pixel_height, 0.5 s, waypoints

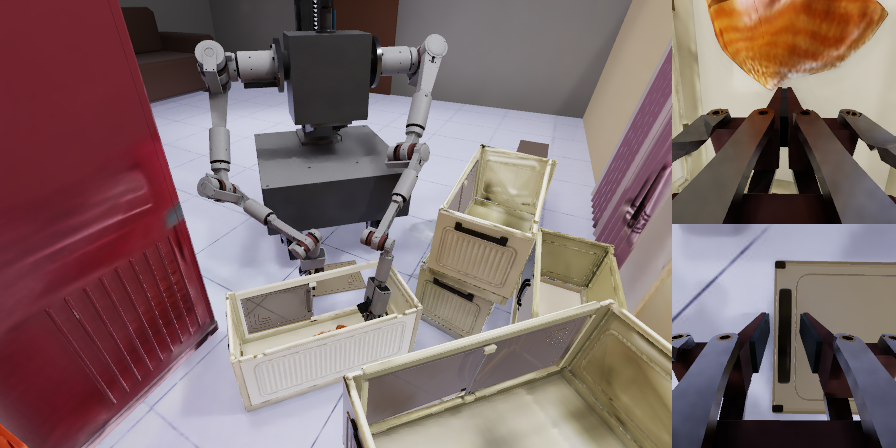R -97 877 929, -10 90 41, 97 0 24, 29. L 98 881 661, -17 96 -23, -35 16 92, 0. Camera 906, 0 56 83, 100 0 0

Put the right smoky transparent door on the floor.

R311270062500500500501 L367335023501499499500
